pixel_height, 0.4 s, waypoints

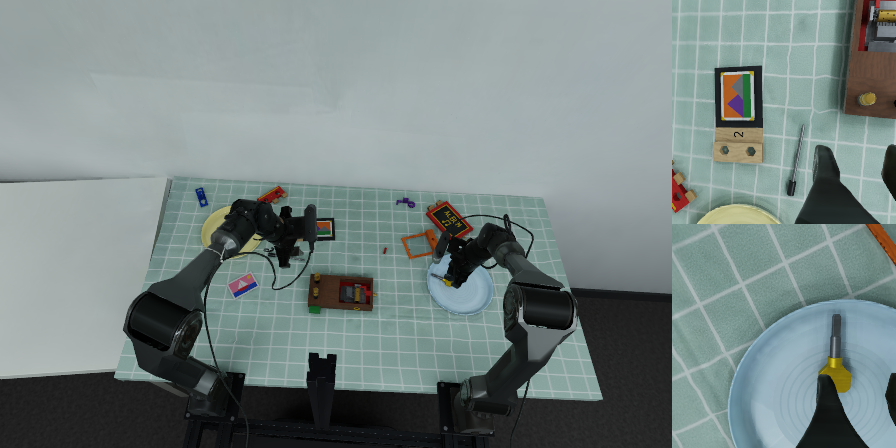R 337 957 449, -17 98 11, 46 -2 89, 34. L -69 841 461, 34 92 20, 1 21 -98, 36. Camera 1025, 2 85 53, 100 -3 0

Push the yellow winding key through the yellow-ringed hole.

R457275061499501500499 L299245183500500500499
